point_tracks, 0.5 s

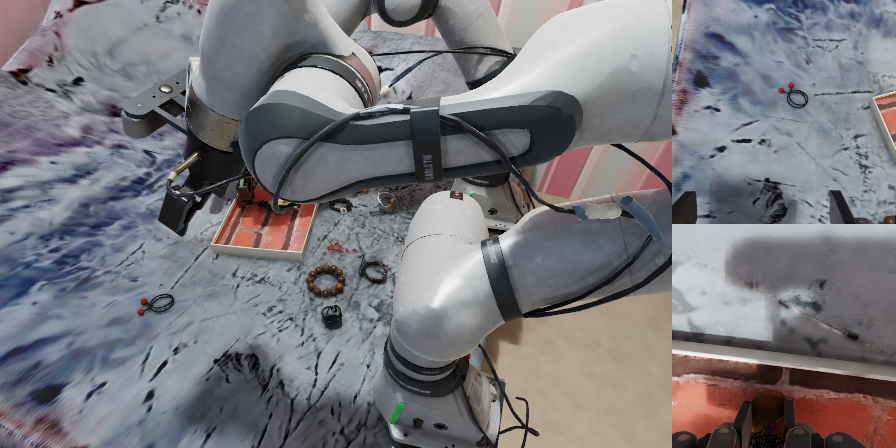R -251 -76 1203, 1 75 66, 3 -66 75, 26. L -199 -16 597, -42 54 73, 40 -61 68, 89. Camera 767, 0 -76 -66
0: (243.6, 163.0, 1.124)
1: (248.4, 202.9, 1.186)
2: (251.3, 193.3, 1.220)
10: (215.4, 157.8, 0.509)
11: (220.5, 191.7, 0.634)
12: (173.2, 236.4, 0.560)

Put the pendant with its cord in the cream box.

0: (242.5, 168.5, 1.129)
1: (247.4, 205.8, 1.198)
2: (248.9, 200.6, 1.217)
